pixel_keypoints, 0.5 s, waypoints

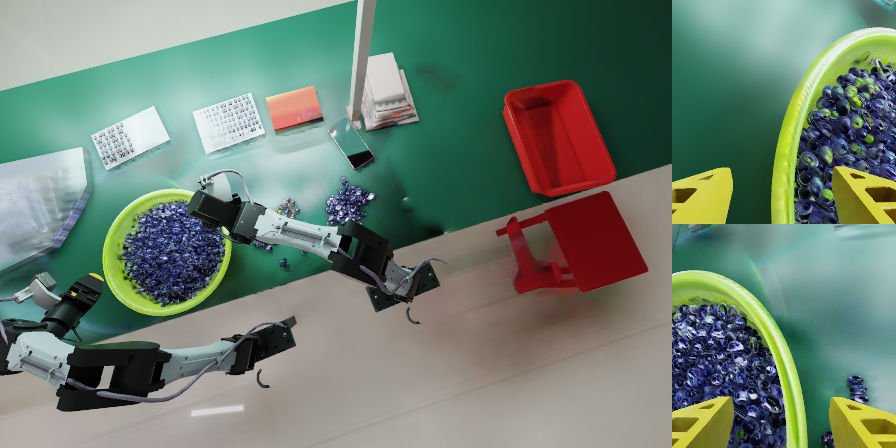R -320 -49 830, -57 -24 78, 80 -36 47, 48. L -635 155 805, -7 -55 83, 74 -58 -32, 49. Camera 956, 0 -21 -98

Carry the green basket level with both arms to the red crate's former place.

R397493523371485523398471524 L225645500261580502250598498
